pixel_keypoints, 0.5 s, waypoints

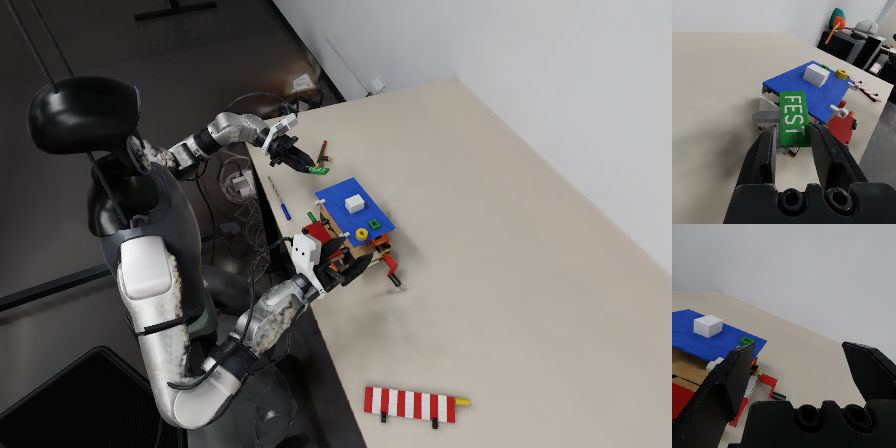R 34 47 750, 75 -55 36, 60 35 -72, 72. L -65 -135 959, 83 56 -5, -41 53 -74, 25. Camera 792, 0 -64 -77

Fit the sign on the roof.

R451563528479480513508494497 L448370453480418421487416403
